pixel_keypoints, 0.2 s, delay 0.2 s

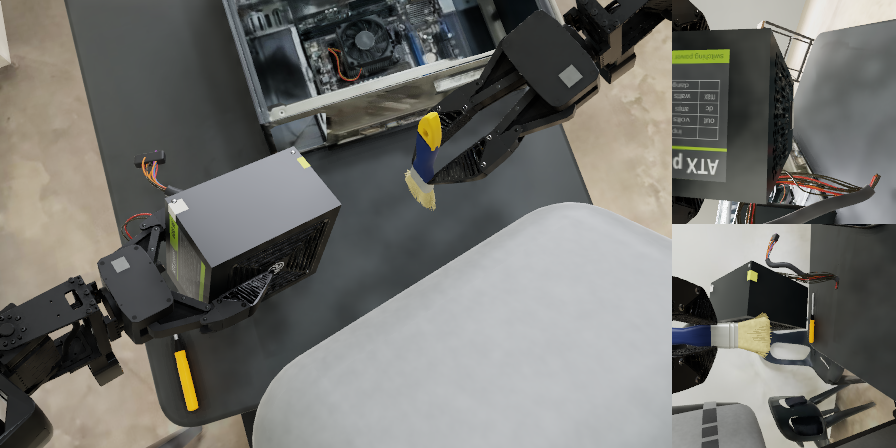R 90 -55 565, -72 61 33, 55 79 -26, 20. L -91 15 655, 78 -40 48, -59 -73 35, 89. Camera 883, 0 -18 -98

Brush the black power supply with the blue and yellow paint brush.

R721343546601418528606439524 L257601377342526442382582454
